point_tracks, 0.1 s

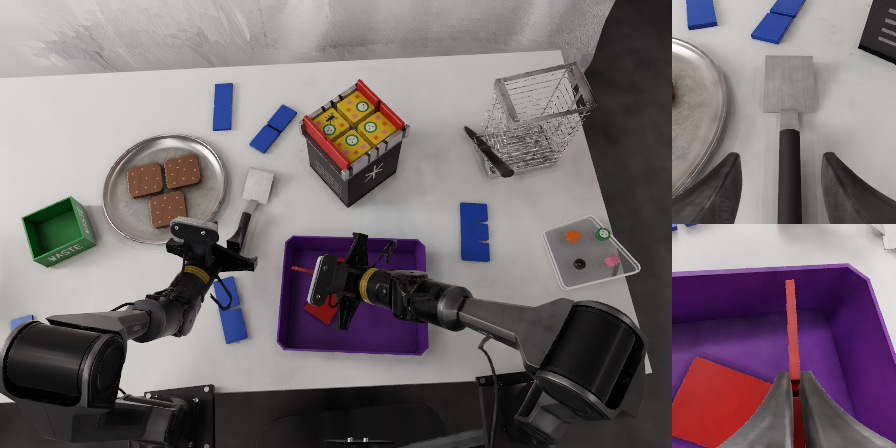R -14 94 852, -56 -4 83, 21 -97 9, 5. L -207 14 888, 20 -56 80, 97 20 -11, 44. Camera 906, -2 -38 -93
0: (368.9, 285.5, 0.753)
1: (326.7, 282.1, 0.851)
2: (329.6, 268.7, 0.853)
10: (199.2, 271.9, 0.791)
11: (242.9, 234.8, 0.884)
12: (210.8, 228.1, 0.891)

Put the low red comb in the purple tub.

0: (370.4, 291.5, 0.768)
1: (330.9, 285.2, 0.868)
2: (333.2, 274.6, 0.870)
10: (199.2, 271.9, 0.791)
11: (243.0, 234.8, 0.884)
12: (210.7, 228.1, 0.891)
